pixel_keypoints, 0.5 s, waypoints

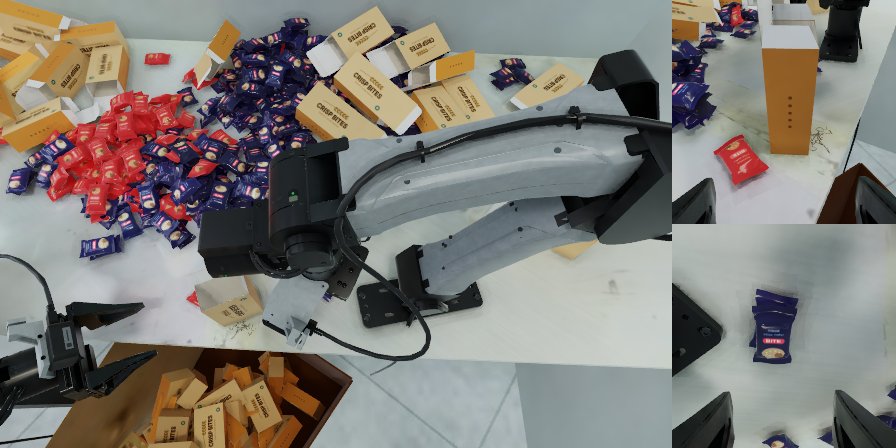R -17 62 512, 2 28 96, -90 -40 14, 51. L -273 148 500, 86 -29 42, 45 81 -38, 69. Camera 599, 0 -43 -90

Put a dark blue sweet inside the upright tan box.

R489492541512563514472532523 L200719500313703502297619498
